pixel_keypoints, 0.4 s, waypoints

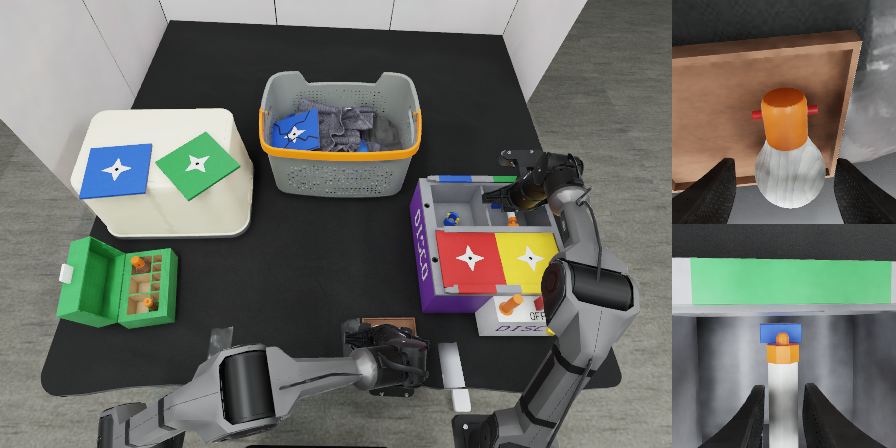R 399 -42 894, 7 23 97, 100 -3 -6, 20. L 93 231 819, -6 8 99, -99 -10 -6, 54. Camera 857, 2 -50 -87

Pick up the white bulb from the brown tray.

R695448500668473499678473501 L553685510523663508561667509
